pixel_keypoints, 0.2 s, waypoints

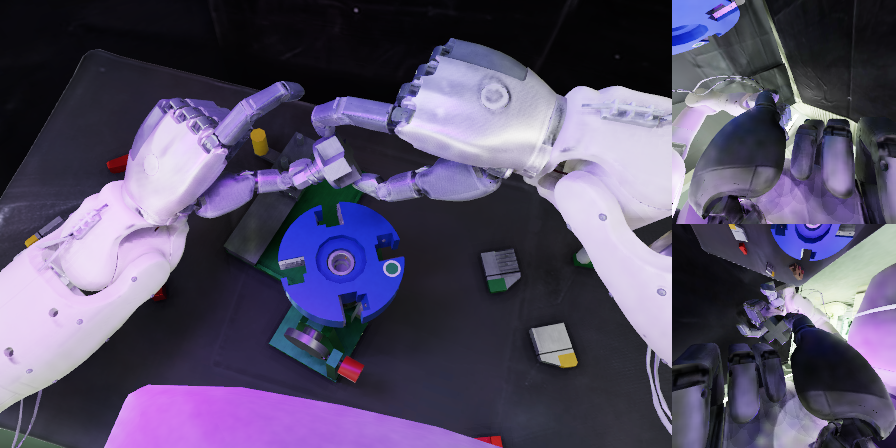R 13 -60 486, -71 13 69, 50 78 37, 42, tips -48 -68 201, -45 -119 202, -21 -75 99, -2 -79 92, 15 -87 82. L -42 -92 546, 89 -36 29, -9 -74 -67, 68, tips -56 59 200, -55 140 201, -20 75 102, 0 77 96, 19 83 84. Camera 796, 0 -40 -92

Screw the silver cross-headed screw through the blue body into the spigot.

R607372503505414553521436520l500500500 L337419499451292496463415502t500500500i500500500m500500500r500500500
